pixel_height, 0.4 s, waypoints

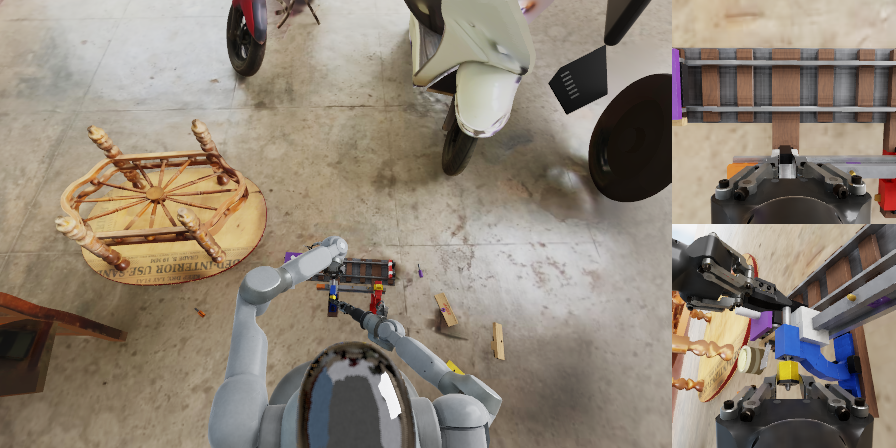R -25 1417 390, -72 45 53, 52 85 -2, 24. L -23 1414 488, -1 100 -1, 100 1 -4, 14. Camera 1541, -1 88 47, 100 1 0

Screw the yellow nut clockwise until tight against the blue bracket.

R334301119500501536476 L334278126500500500486
